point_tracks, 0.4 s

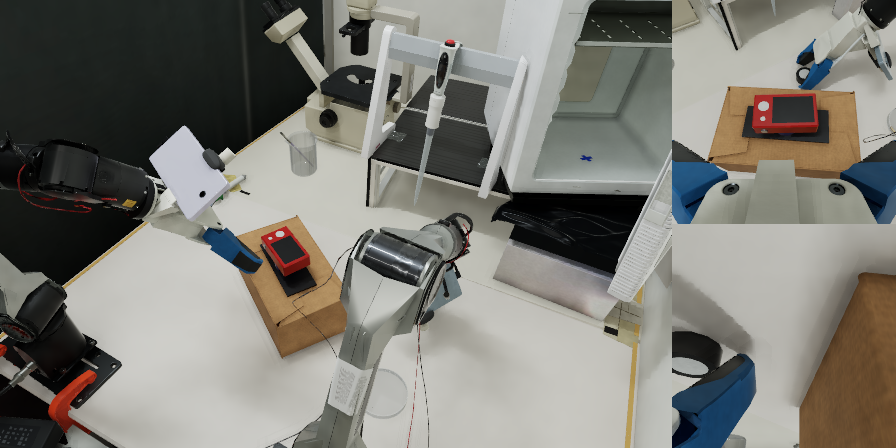R 80 99 1058, -30 29 91, -84 38 -39, 69. L -156 12 838, 62 19 76, 53 62 -58, 131. Camera 820, -1 -72 -69
0: (398.0, 258.6, 0.948)
1: (391.4, 262.6, 1.075)
2: (356.9, 280.7, 1.040)
10: (179.6, 216.4, 0.746)
11: (261.8, 261.8, 0.794)
12: (223.3, 203.8, 0.882)

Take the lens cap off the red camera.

0: (406.1, 242.9, 0.898)
1: (396.4, 245.1, 1.025)
2: (359.8, 263.7, 0.990)
10: (179.6, 216.4, 0.746)
11: (261.9, 262.1, 0.793)
12: (223.1, 203.7, 0.882)
